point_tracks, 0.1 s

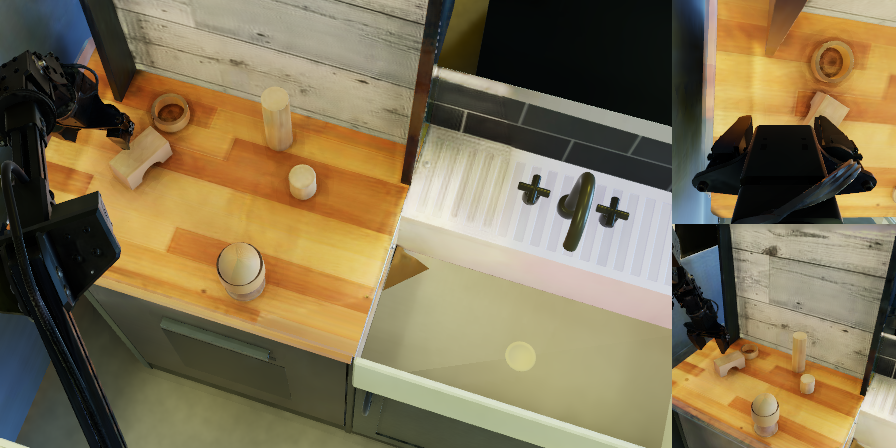R -249 -96 977, 16 20 97, 97 13 -19, 56. Camera 1011, 0 -38 -93
0: (44.8, 93.6, 0.861)
1: (64.7, 128.2, 0.984)
2: (131.8, 136.0, 0.970)

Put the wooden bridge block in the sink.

0: (48.9, 89.0, 0.857)
1: (70.5, 124.7, 0.979)
2: (131.0, 135.2, 0.966)
